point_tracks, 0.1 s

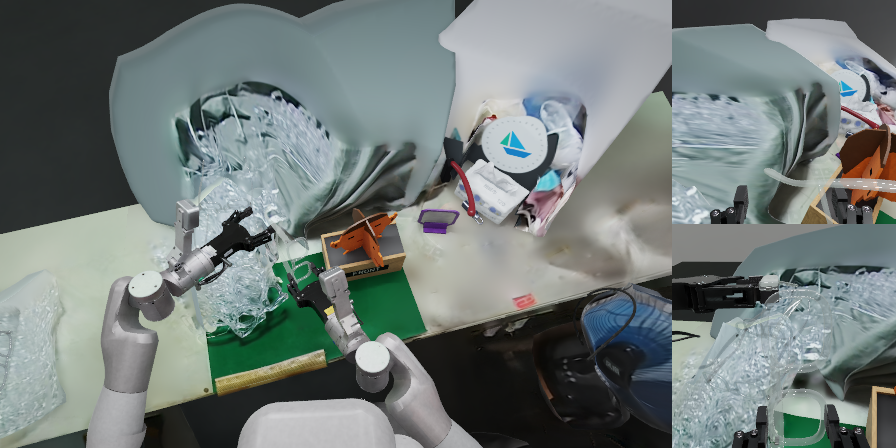R -69 108 1001, -53 -59 61, 85 -41 34, 46. L -163 -6 994, 68 -55 48, 73 46 -50, 70. Camera 1133, -1 -44 -90
0: (333.2, 315.1, 0.928)
1: (289.7, 282.1, 0.990)
2: (316.7, 268.1, 1.012)
10: (212.3, 254.5, 0.936)
11: (272.5, 231.2, 0.971)
12: (244.8, 211.7, 1.016)

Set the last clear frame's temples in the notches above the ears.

0: (333.1, 315.1, 0.928)
1: (299.1, 277.1, 0.998)
2: (307.4, 272.9, 1.004)
10: (211.9, 253.3, 0.933)
11: (272.3, 229.9, 0.968)
12: (244.4, 210.3, 1.013)
